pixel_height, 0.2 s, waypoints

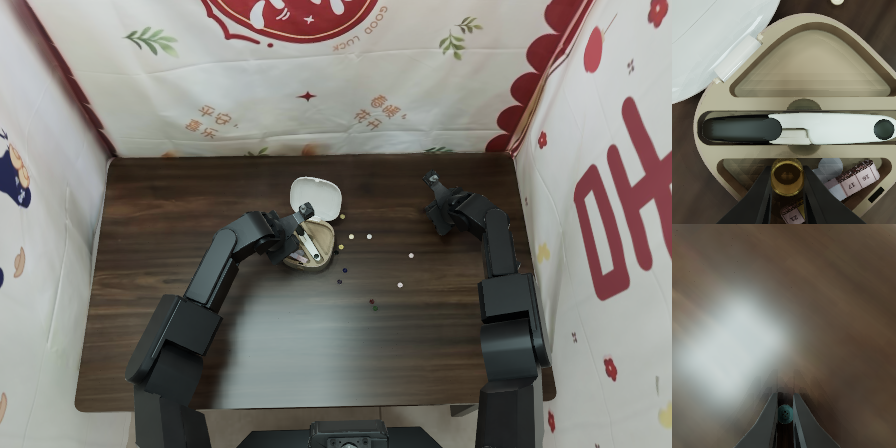R 237 1240 586, -37 83 43, 75 -2 66, 9. L -87 1205 484, 35 91 22, 53 0 -85, 18. Camera 1254, 1 91 40, 100 -1 0

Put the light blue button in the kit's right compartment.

R432208030499500499494 L291240062500500500494
